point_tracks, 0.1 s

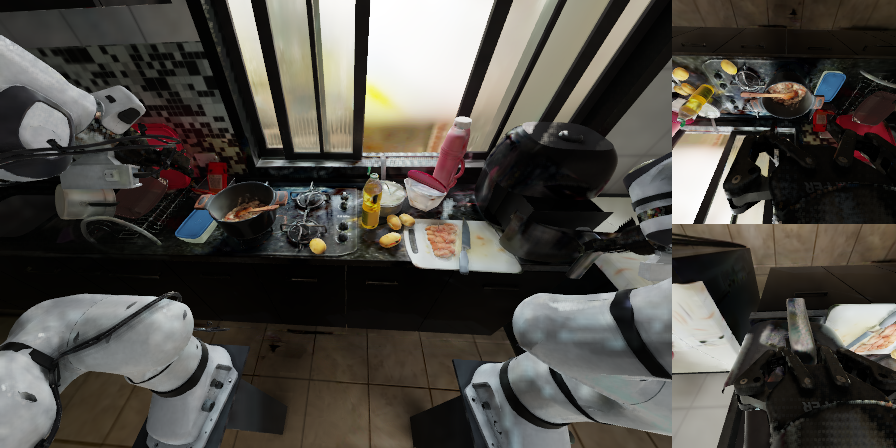R 770 81 679, 6 32 95, -100 -3 7, 39. L -408 -124 570, 8 24 97, -100 2 7, 87. Camera 717, -4 -70 -71
0: (638.4, 240.9, 0.565)
1: (600.9, 251.1, 0.677)
2: (579.7, 250.4, 0.681)
10: (129.9, 148.4, 0.454)
11: (155.8, 176.0, 0.574)
12: (195.6, 174.3, 0.566)

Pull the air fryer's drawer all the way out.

0: (642.0, 243.6, 0.558)
1: (596.4, 253.2, 0.671)
2: (589.1, 253.0, 0.672)
